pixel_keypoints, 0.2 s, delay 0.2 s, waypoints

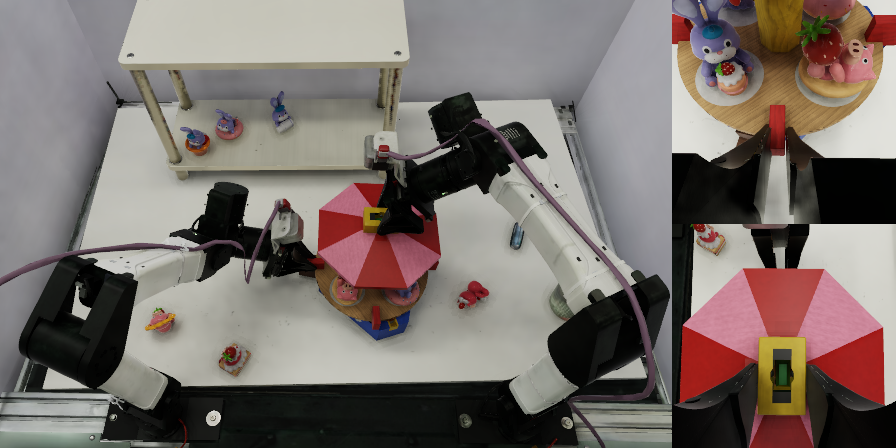R 75 -13 820, -79 32 52, 1 -85 53, 36. L -46 70 948, 95 15 29, 3 85 -53, 12. Camera 942, -1 -53 -85

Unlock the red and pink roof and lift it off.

R614447499547503504546471494 L411542501475563503475548497
